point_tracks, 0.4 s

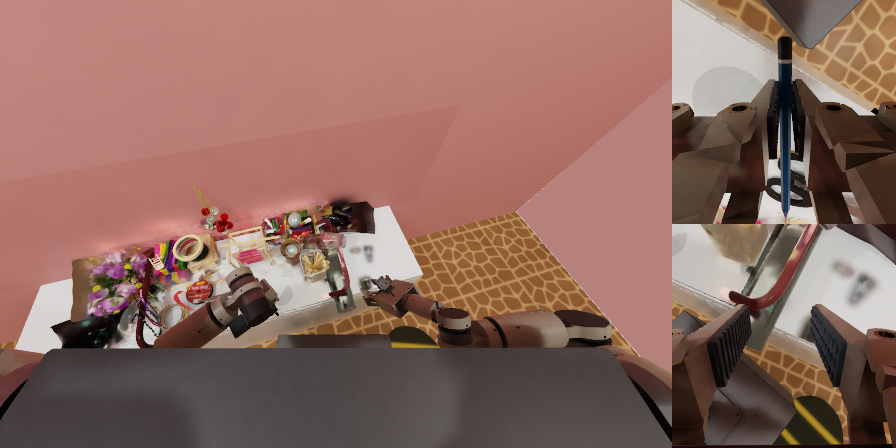R 105 198 719, -37 7 92, 76 -54 35, 40. L -221 286 782, -1 53 85, -69 61 -39, 7. Base. Head 0 58. Camera 878, 0 -53 -85
0: (392.4, 295.5, 0.608)
1: (362.5, 293.1, 0.708)
2: (376.0, 281.0, 0.729)
10: (262.1, 298.6, 0.680)
11: (268.2, 310.4, 0.777)
12: (274.6, 304.4, 0.788)
base: (0.000, 0.000, 0.000)
head: (0.000, 1.011)

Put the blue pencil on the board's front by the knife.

0: (392.3, 295.4, 0.608)
1: (362.5, 293.1, 0.708)
2: (376.0, 280.9, 0.729)
10: (250.1, 300.6, 0.677)
11: (259.5, 312.3, 0.773)
12: (262.9, 305.8, 0.784)
